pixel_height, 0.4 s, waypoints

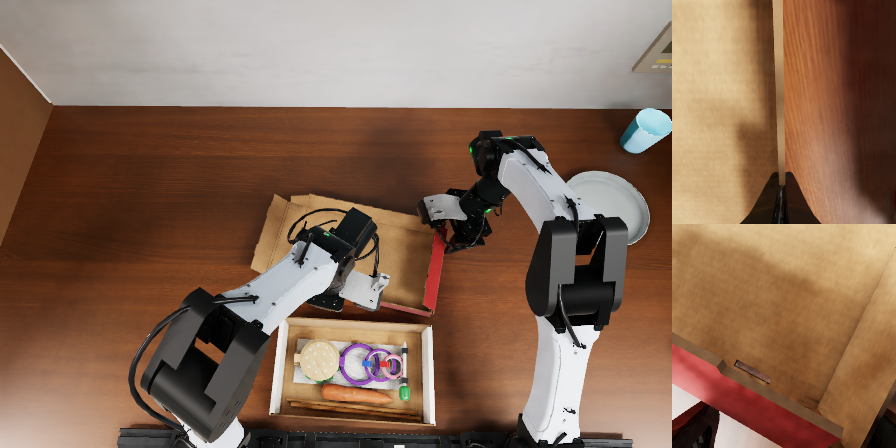R 213 825 356, -39 90 -19, -19 13 97, 70. L -23 825 242, -3 100 9, -24 8 -97, 3. Camera 868, -1 91 42, 100 1 0

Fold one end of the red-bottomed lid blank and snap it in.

R444238041498500500499 L330290041500499500497
